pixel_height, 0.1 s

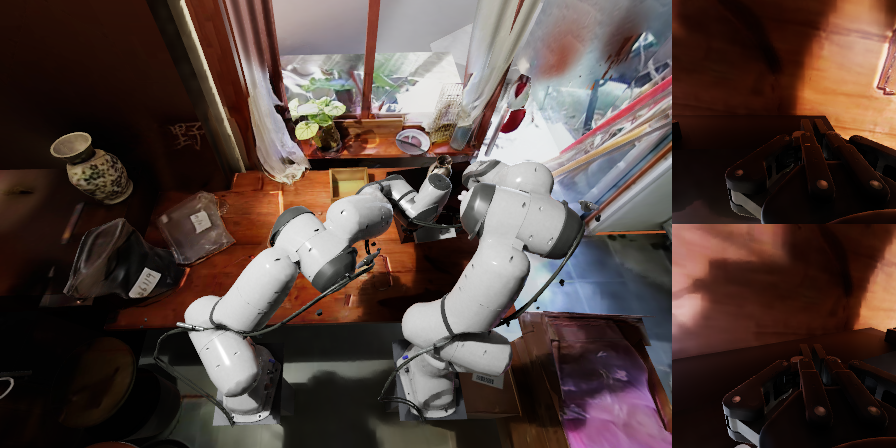R 438 1130 670, -40 92 -3, -90 -40 -17, 11. L 281 1133 642, -3 100 4, -98 -2 -18, 10. Camera 1203, -1 85 52, 100 1 0

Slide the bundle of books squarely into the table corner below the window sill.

R451221083504507499499 L410225082505505498501
